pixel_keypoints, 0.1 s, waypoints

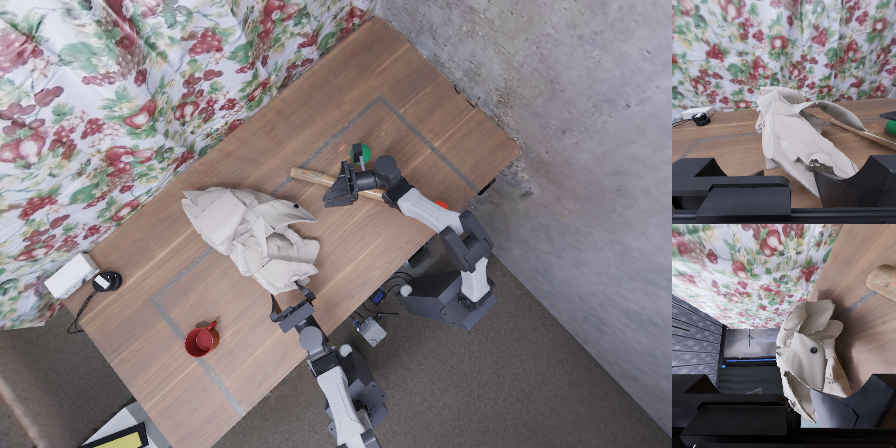R -23 -62 1065, -99 17 1, 4 17 99, 73. L -148 191 1076, -58 -76 31, 81 -57 12, 73. Camera 1230, 0 -18 -98

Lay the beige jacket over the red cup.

R532461522489465528495482530 L472649499464581498435613497
